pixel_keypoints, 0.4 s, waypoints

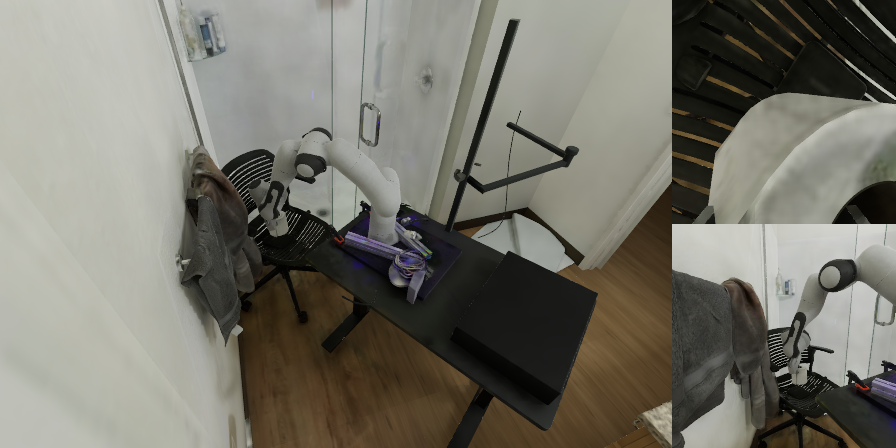R -324 -19 1764, 20 60 77, -10 -77 63, 35. Camera 1148, 0 -74 -67

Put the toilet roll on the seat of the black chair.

R438489549446510555446505542
